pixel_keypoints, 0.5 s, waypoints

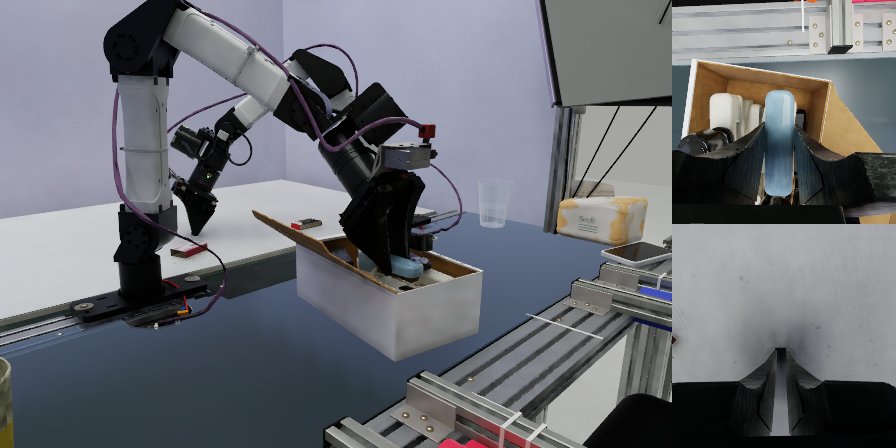R -331 9 1206, -48 87 3, -38 -24 89, 10. L 81 49 686, 50 77 -40, -75 17 -64, 28. Camera 331, 0 -97 -25

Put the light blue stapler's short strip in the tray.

R411384521390452524389451516 L517463505546573497578557514
